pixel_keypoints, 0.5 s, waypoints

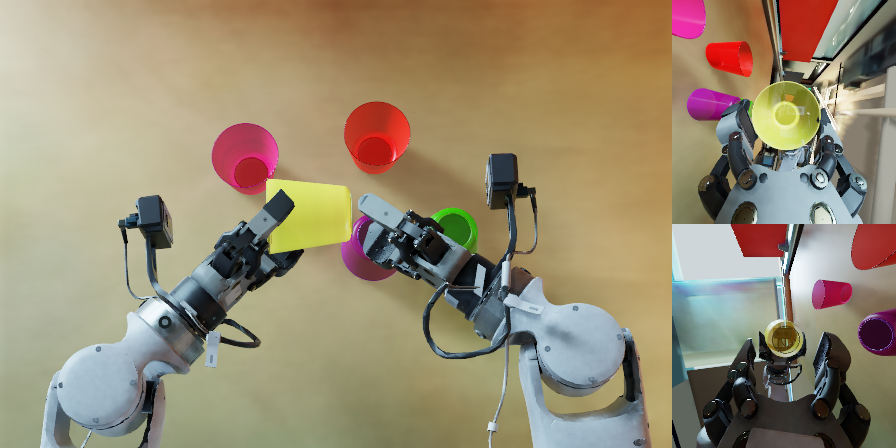R 35 -9 997, -79 -55 28, 14 29 95, 84. L -52 -7 999, 68 -69 26, 1 -34 -94, 81. Camera 1174, 0 -21 -98

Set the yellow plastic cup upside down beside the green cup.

R593590509499453501500512504 L367614499449474519452504481
